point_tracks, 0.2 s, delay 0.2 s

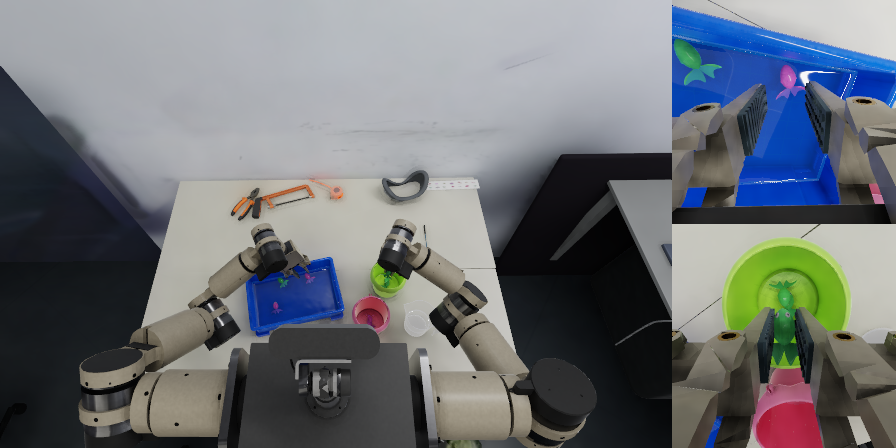R 172 148 1212, 1 44 90, 84 48 -25, 14. L -113 157 1249, 24 43 87, 86 -50 1, 28. Camera 1241, -2 -52 -85
0: (394.6, 256.9, 1.105)
1: (385.2, 267.9, 1.216)
2: (394.6, 273.3, 1.208)
10: (288.6, 259.0, 1.145)
11: (307.8, 268.2, 1.250)
12: (295.1, 275.6, 1.249)

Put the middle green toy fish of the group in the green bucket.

0: (394.6, 256.9, 1.105)
1: (387.1, 269.0, 1.215)
2: (392.6, 272.2, 1.210)
10: (289.5, 259.4, 1.155)
11: (308.9, 267.8, 1.260)
12: (296.1, 275.4, 1.260)
